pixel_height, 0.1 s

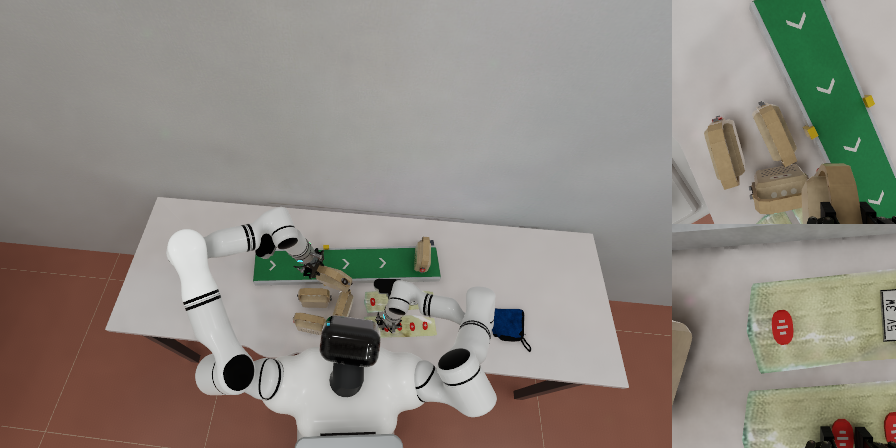R 153 1382 361, 0 100 3, 100 0 -5, 22. L -75 1092 461, 18 98 12, 42 -18 89, 22. Camera 1398, -2 87 49, 100 2 0

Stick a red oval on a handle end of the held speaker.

R387327013500500500499 L318269306500500500478
